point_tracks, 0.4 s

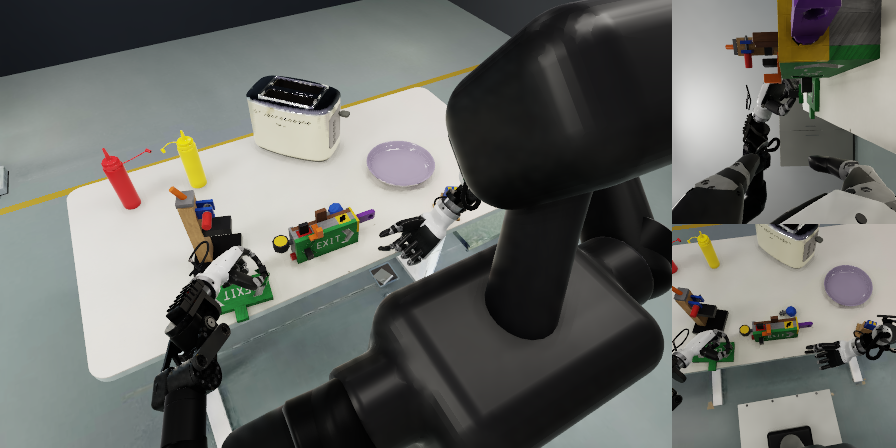R 102 40 937, -98 15 -13, 1 68 74, 37, tips -21 113 186, -21 170 203, -34 117 152, -55 123 145, -76 129 139. L -158 103 909, 79 14 59, -33 -73 61, 15, tips 21 137 171, 23 188 182, 30 145 130, 52 150 125, 74 154 119. Camera 811, 0 -66 -75
0: (431.8, 233.7, 0.953)
1: (382.1, 233.5, 0.916)
2: (380.2, 250.0, 0.958)
3: (-0.021, 0.113, 0.186)
4: (-0.021, 0.170, 0.203)
5: (-0.034, 0.117, 0.152)
6: (-0.055, 0.123, 0.145)
7: (-0.076, 0.129, 0.139)
10: (210.0, 266.6, 0.837)
11: (261.7, 264.9, 0.919)
12: (265.2, 277.5, 0.898)
13: (0.021, 0.137, 0.171)
14: (0.023, 0.188, 0.182)
15: (0.030, 0.145, 0.130)
16: (0.052, 0.150, 0.125)
17: (0.074, 0.154, 0.119)

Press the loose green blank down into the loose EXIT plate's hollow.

0: (431.8, 233.7, 0.953)
1: (382.2, 232.5, 0.913)
2: (380.1, 250.8, 0.961)
3: (-0.021, 0.114, 0.186)
10: (214.6, 270.4, 0.852)
11: (270.2, 259.5, 0.908)
12: (272.5, 266.9, 0.897)
